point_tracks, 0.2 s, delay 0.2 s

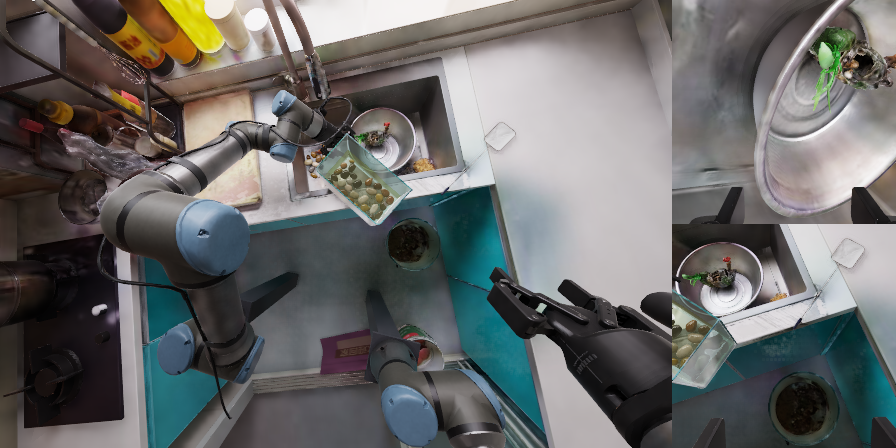R 281 79 294, 17 -39 90, 98 16 -12, 88. L 56 -300 805, 71 16 68, 65 -53 -55, 68. Camera 945, -9 -8 -99
0: (617.9, 360.6, 0.185)
1: (488.6, 271.1, 0.300)
2: (568.8, 285.4, 0.288)
10: (327.9, 135.2, 0.723)
11: (357.8, 140.7, 0.781)
12: (342.7, 157.0, 0.829)

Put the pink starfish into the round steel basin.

10: (323.0, 141.6, 0.726)
11: (350.2, 146.0, 0.801)
12: (337.5, 165.2, 0.829)
